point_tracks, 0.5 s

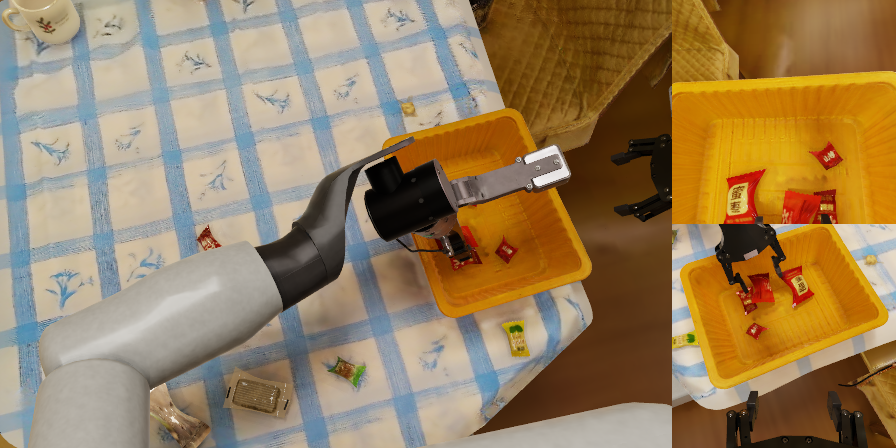R 370 -52 799, -64 23 74, 11 -92 38, 66. L 165 5 867, 37 11 92, 31 92 -24, 56. Camera 861, 0 -38 -92
0: (730.4, 153.8, 0.711)
1: (628.9, 213.6, 0.783)
2: (624.6, 153.3, 0.815)
10: (435.9, 216.9, 0.756)
11: (465.3, 253.2, 0.858)
12: (445.5, 202.7, 0.876)

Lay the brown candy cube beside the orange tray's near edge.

0: (597.8, 108.6, 0.729)
1: (513.9, 144.5, 0.827)
2: (535.7, 112.0, 0.846)
10: (339.0, 219.5, 0.696)
11: (391.7, 260.1, 0.793)
12: (363.4, 197.3, 0.816)
